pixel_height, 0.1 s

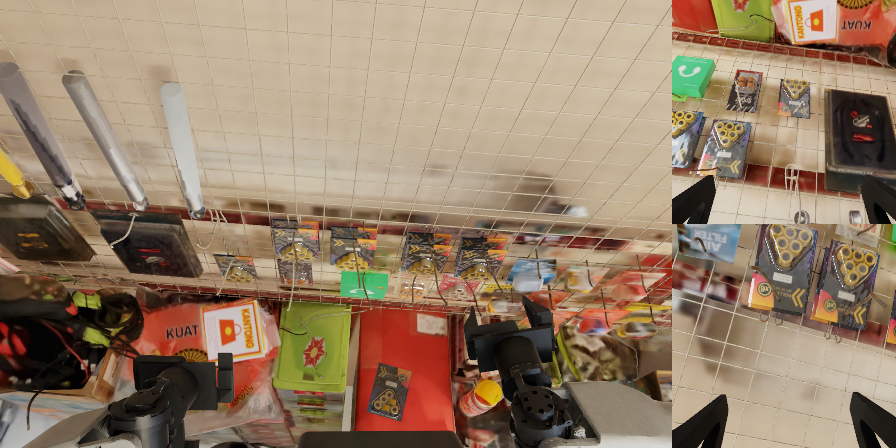R 255 791 294, 3 49 87, -97 23 -9, 75. L -200 817 218, 5 81 58, -100 6 1, 89. Camera 1434, 1 87 49, 100 -1 0

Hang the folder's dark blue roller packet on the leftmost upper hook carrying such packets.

R493317625496503502501
